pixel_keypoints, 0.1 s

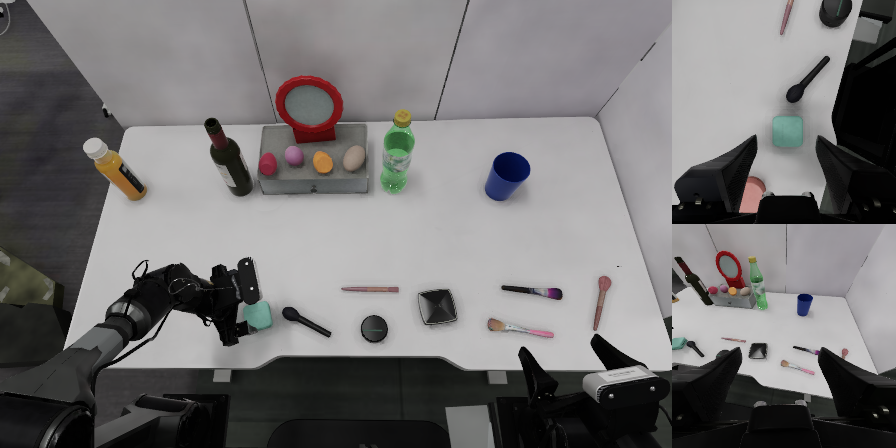R 314 176 580, -15 -58 80, 99 -14 8, 99. L -170 164 802, 35 33 88, 25 87 -43, 76. Camera 854, -5 -43 -90

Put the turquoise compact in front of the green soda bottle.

L379617527420666526413600521
